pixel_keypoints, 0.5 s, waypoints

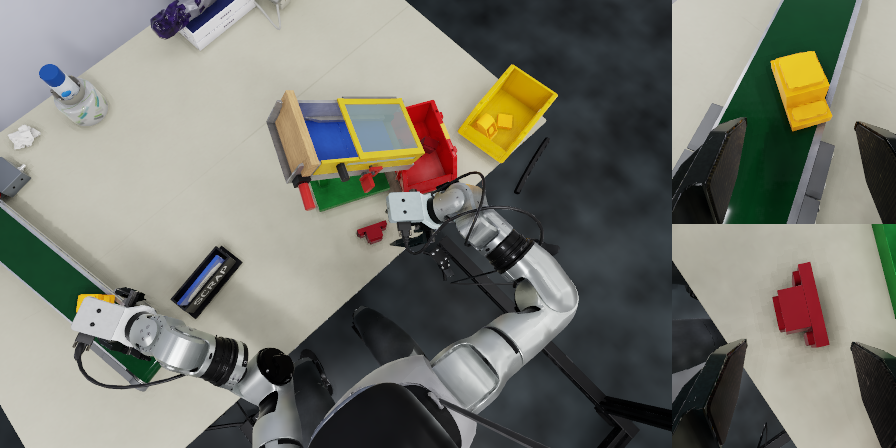R 108 5 791, -62 27 74, -9 -96 28, 61. L -382 148 698, -79 -10 60, 31 -92 25, 61. Camera 823, 0 -26 -96

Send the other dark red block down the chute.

R589487541543537539540487534 L312658500287594501263668499
